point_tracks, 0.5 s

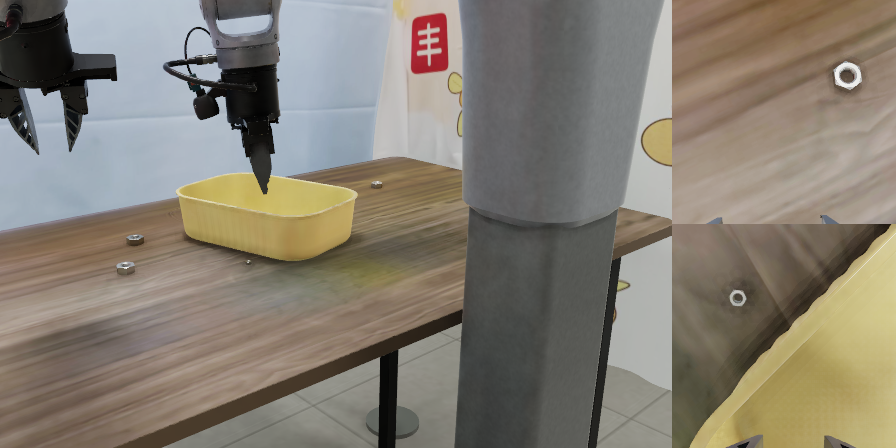R -94 -52 927, 9 94 32, -18 -30 94, 18. L -289 -78 729, -11 74 66, 96 -8 25, 29. Camera 337, 0 -95 -31
0: (251.3, 91.2, 0.889)
1: (264.6, 187.4, 0.909)
2: (262.3, 180.3, 0.945)
10: (33.3, 41.0, 0.650)
11: (78.5, 146.9, 0.735)
12: (27.2, 149.3, 0.723)

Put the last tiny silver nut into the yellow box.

0: (222.9, 101.4, 0.844)
1: (248.1, 199.1, 0.875)
2: (235.9, 191.7, 0.906)
10: (33.2, 41.0, 0.649)
11: (78.9, 146.8, 0.735)
12: (26.8, 149.3, 0.723)
